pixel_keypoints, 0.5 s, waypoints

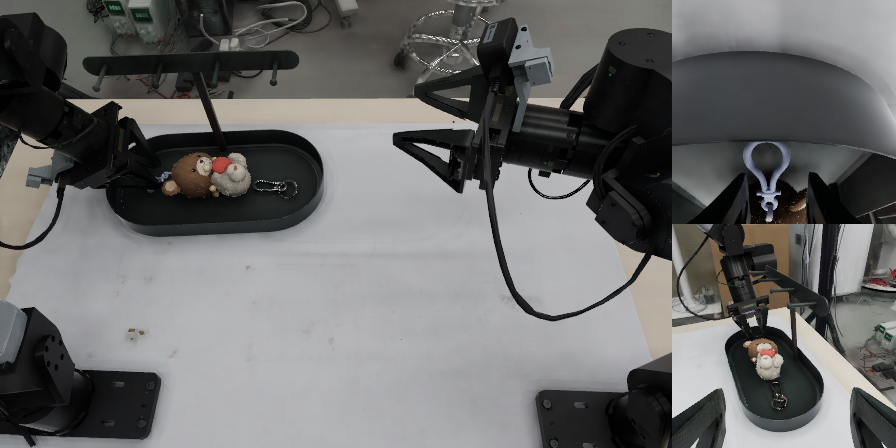R 81 -107 470, -92 -25 30, 37 -80 48, 68. L -256 -70 649, 48 34 81, -12 -89 45, 32. Camera 554, -1 -50 -86

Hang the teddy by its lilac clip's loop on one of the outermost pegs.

R707372499567388498594293503 L242365510323406509320458505
